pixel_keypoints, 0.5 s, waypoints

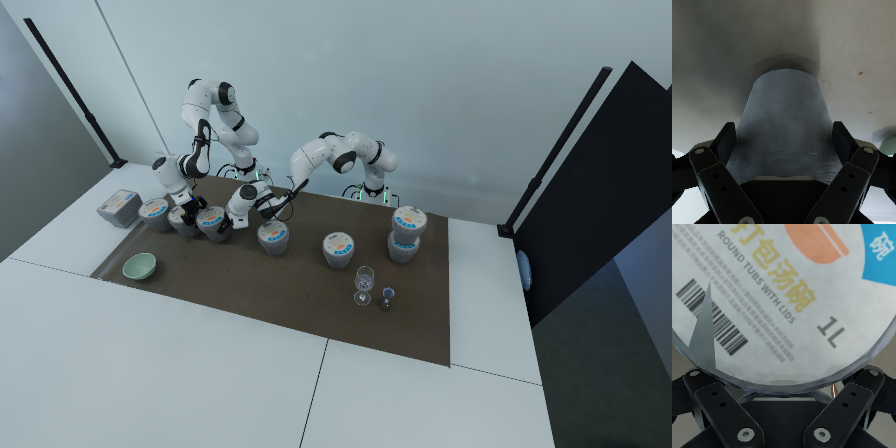R -651 -12 1469, 24 70 67, -25 71 -65, 88. L -535 8 1446, -55 39 73, -33 71 -62, 88. Camera 1171, 0 -68 -74

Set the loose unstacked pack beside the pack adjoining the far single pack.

R355472506375487506363510506 L399494508384521507397497507
